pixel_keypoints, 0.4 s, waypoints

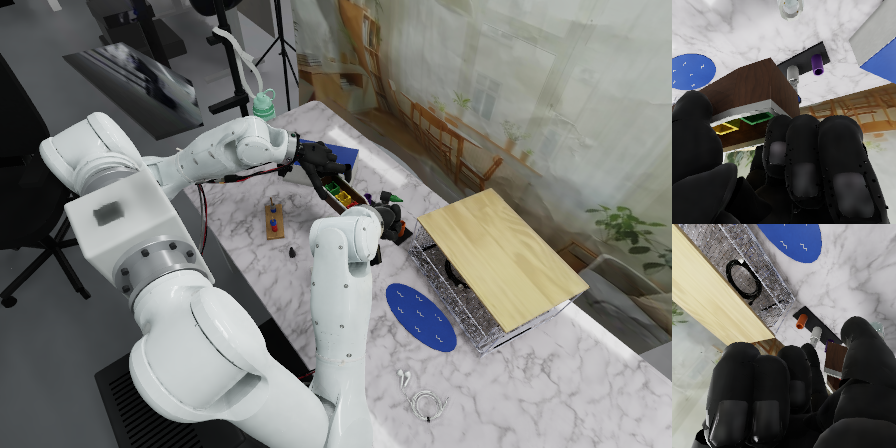R 90 29 834, -15 43 89, -68 60 -41, 36, tips -3 -121 194, 16 -156 193, 11 -119 114, 15 -111 103, 21 -115 96. L -10 -99 967, 26 82 51, 79 -49 38, 57, tips -46 117 206, -36 184 204, -11 118 119, -7 114 105, 2 117 92. Camera 964, 0 -60 -80

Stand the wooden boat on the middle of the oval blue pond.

R547438521539465520521486517t501499500r500500500 L483383500501440492492449509t500500500i500500500l500500500
